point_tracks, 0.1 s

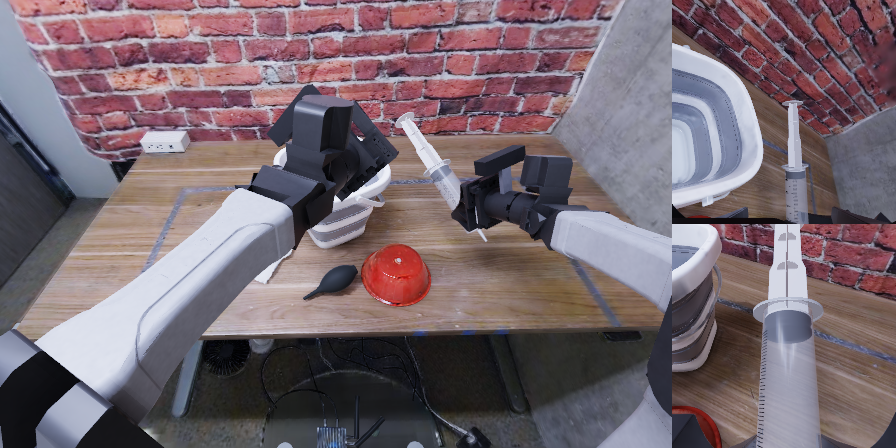R 283 -25 697, -36 -26 89, 89 -38 25, 45. L 68 -103 539, 34 -46 82, 66 -51 -55, 73. Camera 631, -1 -68 -73
0: (510.9, 227.4, 0.590)
1: (452.3, 218.2, 0.689)
2: (475.7, 207.2, 0.705)
10: (355.4, 189.6, 0.440)
11: (396.5, 145.9, 0.513)
12: (356.7, 179.9, 0.565)

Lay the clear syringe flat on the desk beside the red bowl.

0: (500.8, 225.9, 0.619)
1: (447.6, 222.7, 0.721)
2: (464.5, 214.1, 0.737)
10: (343.4, 197.6, 0.466)
11: (378.8, 160.2, 0.551)
12: (341.6, 193.5, 0.593)
